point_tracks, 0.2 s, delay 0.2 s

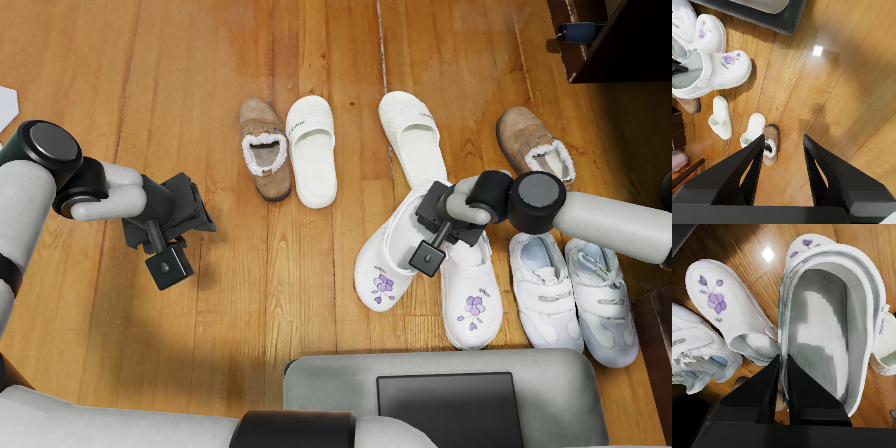R 177 12 866, -4 34 94, -85 -51 15, 9. L -201 13 734, 32 35 88, -88 46 14, 48. Camera 977, 1 -39 -92
0: (459.9, 204.7, 0.753)
1: (448.4, 235.8, 0.864)
2: (433.4, 226.9, 0.868)
10: (140.3, 199.7, 0.628)
11: (175.8, 243.7, 0.738)
12: (215.6, 222.2, 0.729)

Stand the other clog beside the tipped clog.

0: (456.0, 214.4, 0.752)
1: (445.4, 244.0, 0.862)
2: (433.7, 241.1, 0.864)
10: (140.4, 199.8, 0.628)
11: (175.6, 243.8, 0.738)
12: (215.8, 222.0, 0.729)
